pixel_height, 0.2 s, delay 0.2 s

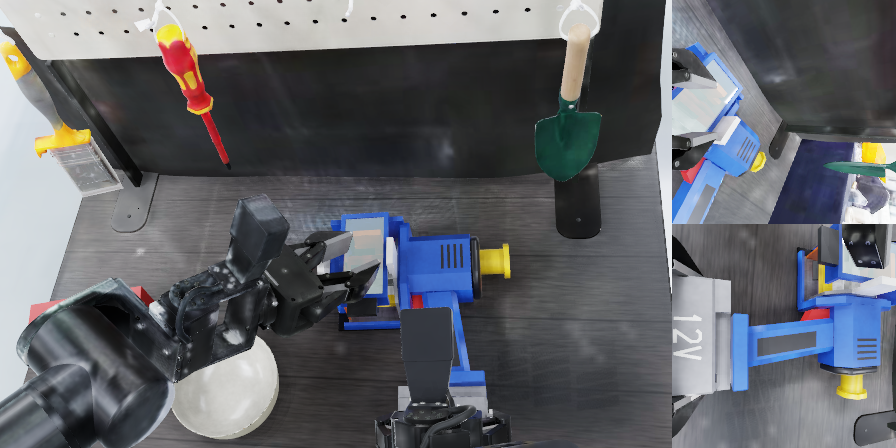R -46 815 250, 2 88 47, 100 0 -5, 88. L -126 752 416, 68 48 55, 62 0 -78, 41. Camera 856, -16 84 52, 98 19 0

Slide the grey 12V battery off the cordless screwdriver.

R420423042500499500496 L352270092497500502499
